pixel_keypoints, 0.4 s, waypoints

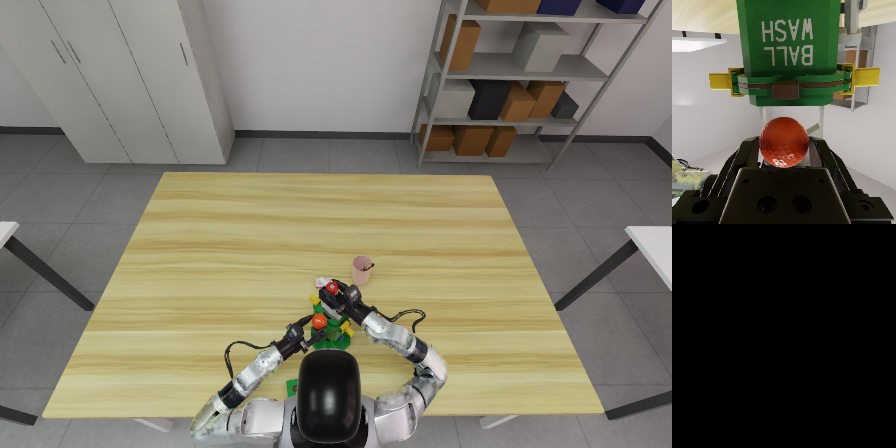R -16 170 883, -71 -54 45, -70 52 -49, 34. L -55 285 932, 74 -47 48, -66 -60 44, 42. Camera 1116, 3 -65 -76

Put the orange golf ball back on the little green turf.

R525646537496600525491607544 L436696477477677465479688484
